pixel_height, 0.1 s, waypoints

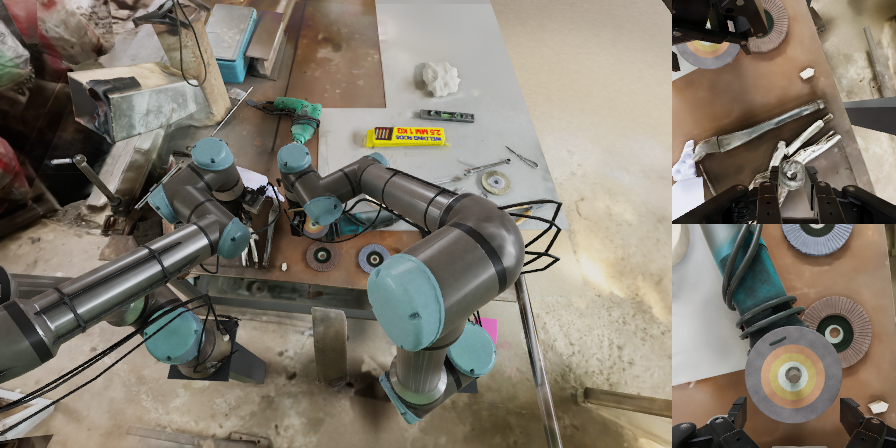R -88 955 504, 1 100 -1, -23 0 -97, 87. L -254 900 475, 0 100 0, -45 0 -89, 28. Camera 1038, 1 89 46, 100 -1 0

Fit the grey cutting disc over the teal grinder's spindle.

R319209126501500500501 L244221137499500500472
